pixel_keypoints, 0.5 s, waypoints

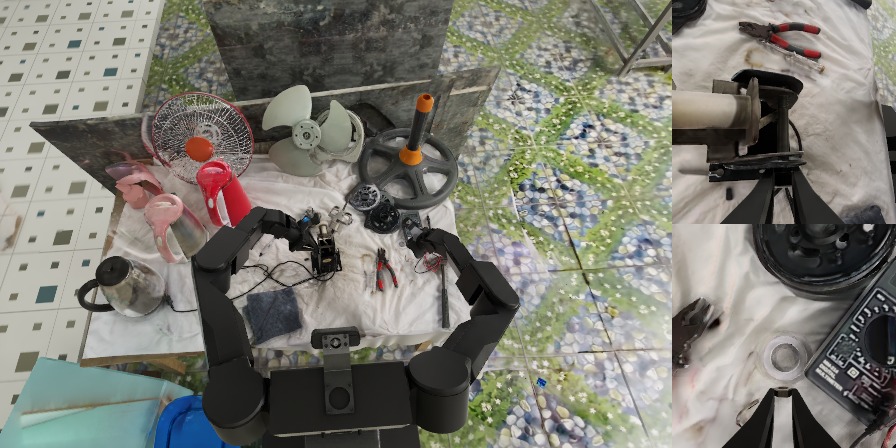R 268 75 1488, -35 13 93, 70 -62 35, 12. L -71 78 1370, 68 49 55, 12 66 -74, 12. Camera 1385, -1 -49 -87

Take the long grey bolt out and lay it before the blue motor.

R590525501570532502574527499 L453509500479538503478532497
